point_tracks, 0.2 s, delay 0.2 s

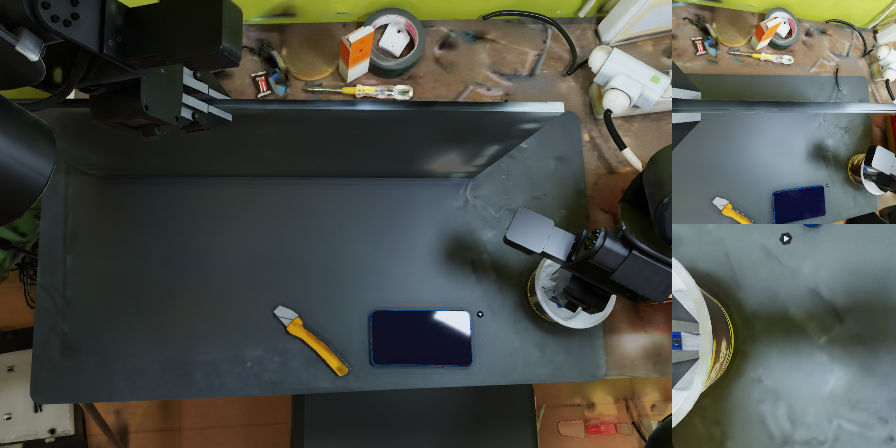R 321 90 842, -1 24 97, 47 -86 22, 14. L -118 -111 559, 43 9 90, 0 100 -10, 10. Camera 867, 2 -23 -97
0: (596.1, 273.6, 0.725)
1: (554.6, 297.2, 0.838)
2: (563.8, 276.2, 0.846)
10: (116.3, 66.7, 0.451)
11: (211.9, 123.4, 0.558)
12: (212.6, 93.0, 0.561)

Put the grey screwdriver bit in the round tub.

0: (600.2, 273.5, 0.716)
1: (556.9, 296.8, 0.830)
2: (566.4, 275.5, 0.837)
10: (116.3, 66.5, 0.451)
11: (212.0, 118.5, 0.558)
12: (212.5, 98.1, 0.560)
